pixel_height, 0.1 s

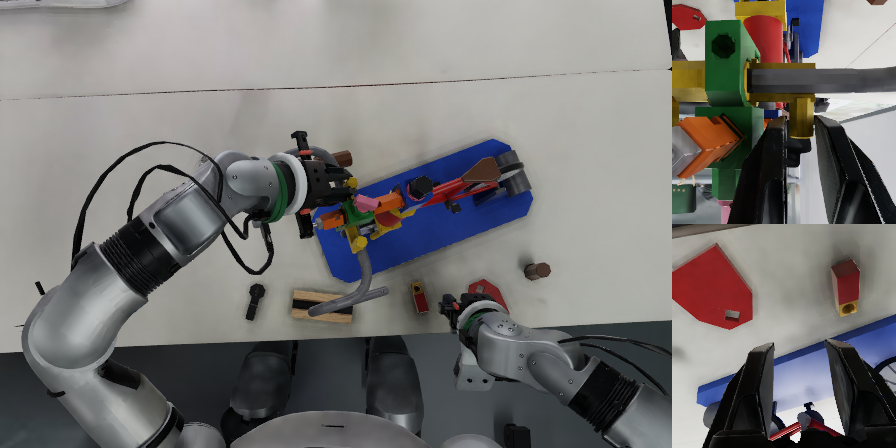R 161 796 11, -10 94 33, -99 -10 -1, 27. L 5 645 143, 68 71 18, -27 1 96, 12. Camera 862, -1 99 15, 100 1 0

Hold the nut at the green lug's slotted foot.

R447310055503487497501 L347184217500500500488
